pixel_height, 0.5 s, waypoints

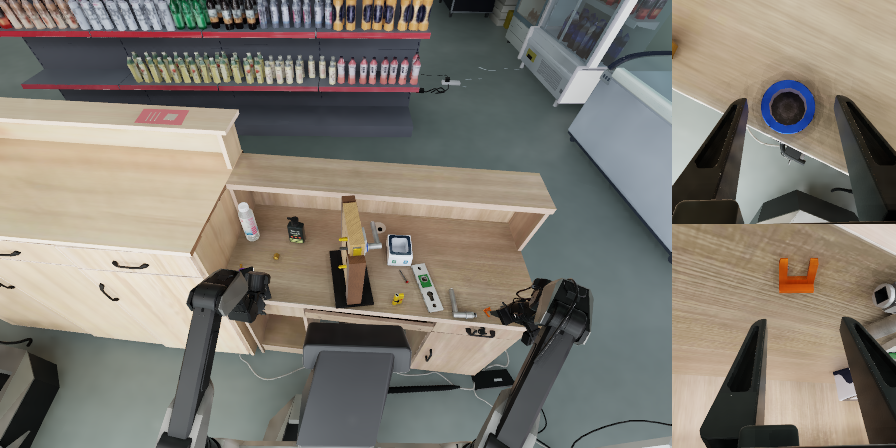R 535 959 444, -19 88 44, -92 0 -40, 40. L -292 981 528, -26 71 66, 94 2 35, 48. Camera 1013, 0 76 65, 100 0 0

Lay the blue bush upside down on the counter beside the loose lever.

R498310054500500500501 L256292014500499500501
